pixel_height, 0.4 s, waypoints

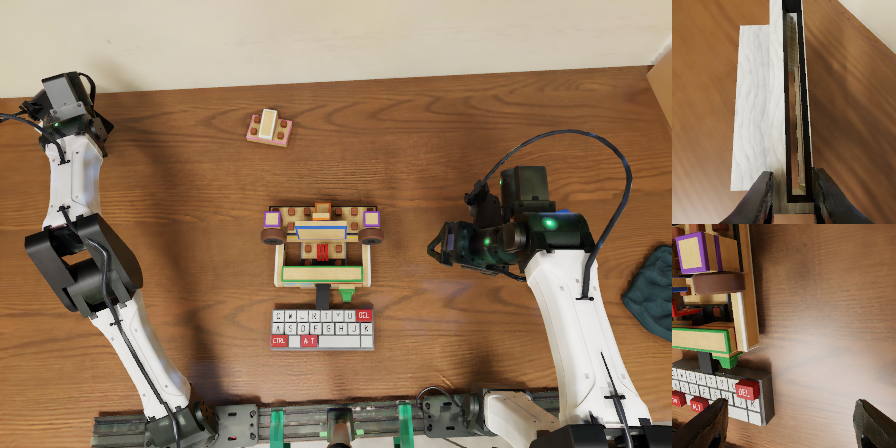R 180 729 223, -41 89 19, 90 43 -8, 59. L -542 788 493, -59 70 40, 53 -3 85, 20. Camera 911, -1 94 35, 100 1 0

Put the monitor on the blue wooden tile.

R448253181500500500501 L067122197504540508480
